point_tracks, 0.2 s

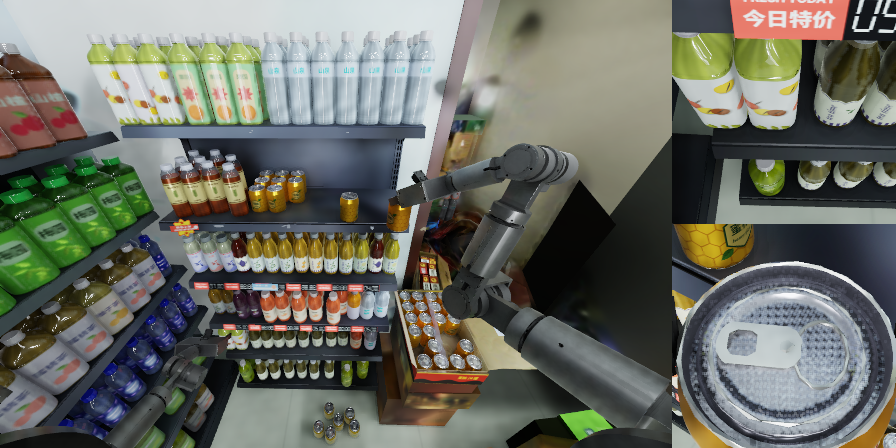R 187 -72 645, -38 10 92, 88 -28 39, 59. L -534 508 1034, 0 16 99, 100 -1 0, 96. Base. Camera 450, -1 -83 -56
0: (435.5, 188.6, 0.535)
1: (391.3, 202.0, 0.630)
2: (412.5, 195.5, 0.661)
10: (202.8, 346.1, 0.915)
11: (230.9, 336.1, 1.034)
12: (205.2, 336.4, 1.033)
base: (0.000, 0.000, 0.000)

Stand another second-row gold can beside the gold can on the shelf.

0: (428.0, 185.2, 0.555)
1: (391.9, 196.8, 0.658)
2: (401.9, 193.8, 0.673)
10: (202.8, 346.0, 0.915)
11: (230.9, 336.1, 1.034)
12: (205.2, 336.3, 1.034)
